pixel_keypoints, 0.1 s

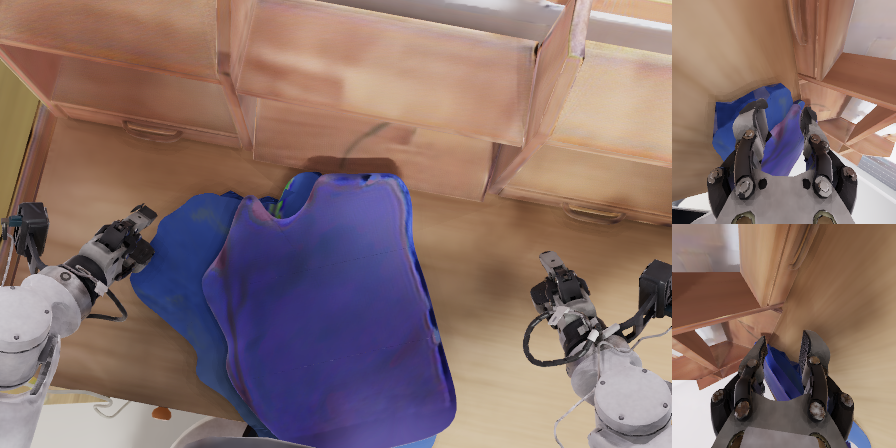R 277 60 1068, -15 -63 76, 24 73 64, 45. L -255 5 1080, 40 -50 77, 36 -69 -63, 41. Camera 1165, 0 -20 -98

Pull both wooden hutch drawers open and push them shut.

R759664506737541511733585502 L256545510303445514299488507
